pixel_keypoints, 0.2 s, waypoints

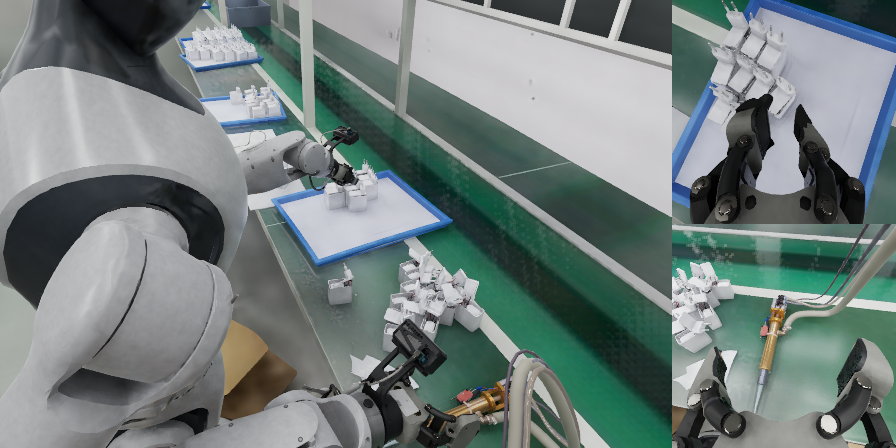R 162 248 655, 82 -3 57, 51 47 -72, 121. L 45 -129 1294, 53 17 83, 74 38 -55, 20. Camera 768, 0 -82 -57

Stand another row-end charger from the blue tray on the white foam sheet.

L496418504523438505514432502
